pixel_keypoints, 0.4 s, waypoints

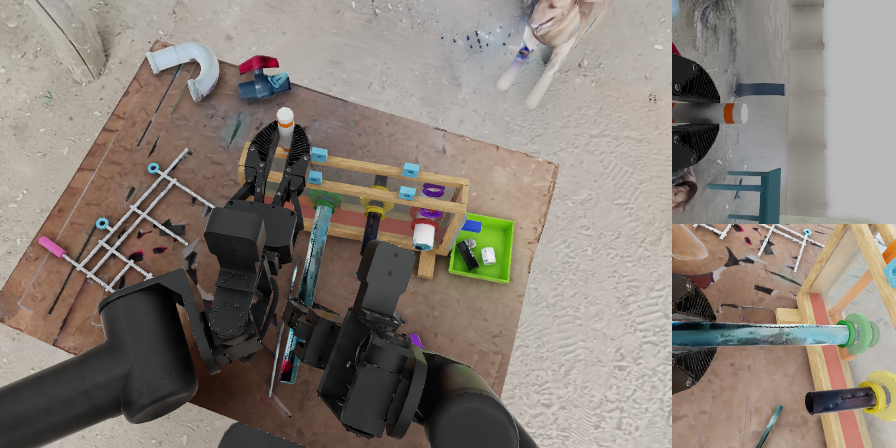R -42 117 757, -32 -13 94, 88 33 35, 22. L -61 -107 683, 19 -89 41, 98 17 -7, 18. Camera 845, 0 -39 -92

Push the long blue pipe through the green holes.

R499657503464615508477621498 L426501500458373500443368499
